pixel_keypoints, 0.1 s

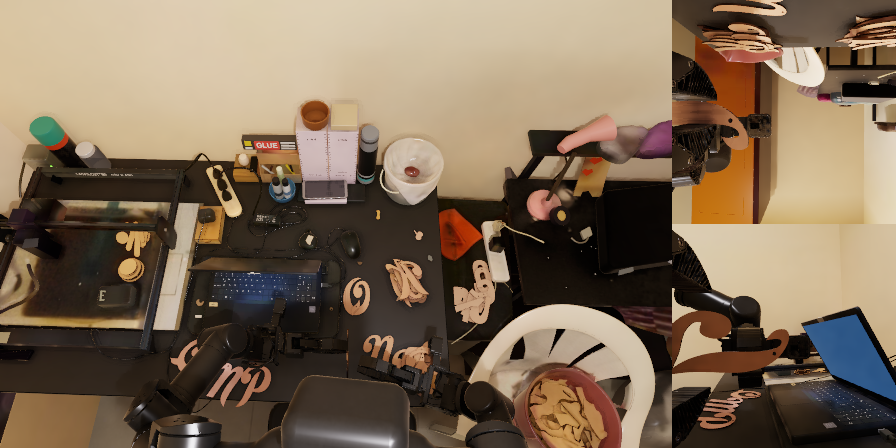R 61 361 1106, -95 -27 15, 1 47 88, 82. L 20 330 1150, 100 3 0, 1 -44 -90, 21. Camera 1344, -1 -43 -90

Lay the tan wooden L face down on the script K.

R567729500523702503522712497 L464679499508680501508683493
